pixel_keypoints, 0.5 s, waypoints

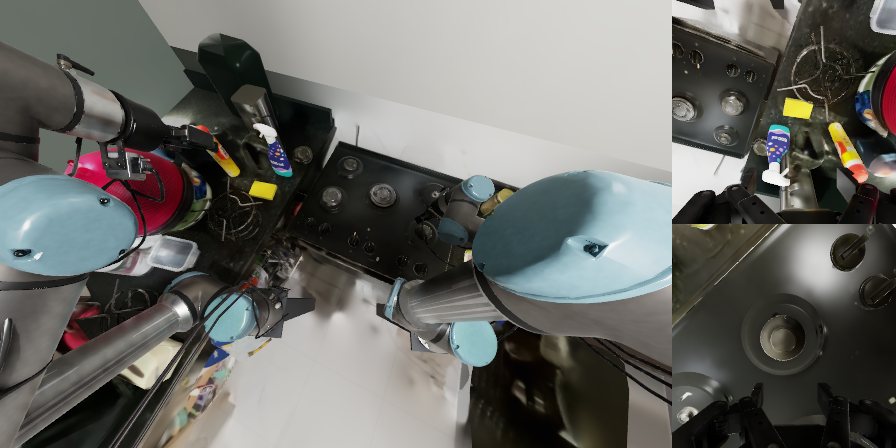R 380 -27 810, -3 23 97, -90 41 -12, 62. L -321 -178 440, 8 -13 99, -100 -4 7, 87. Camera 855, -4 -37 -93

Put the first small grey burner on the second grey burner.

R609494538599499531586508534
